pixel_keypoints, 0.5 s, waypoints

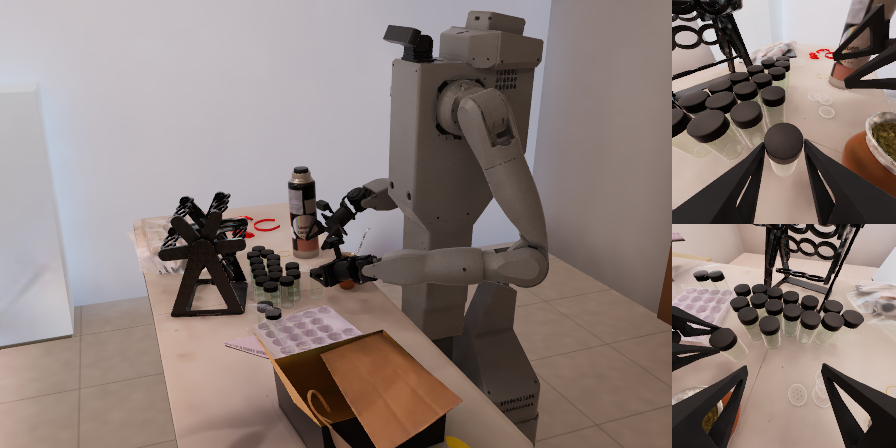R -65 59 2109, -69 67 -27, -58 -29 76, 89. L -49 153 1984, -68 12 72, 68 -25 69, 45. Camera 914, 0 -94 -34

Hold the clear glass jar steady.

R505490500 L509592511491584511473595507
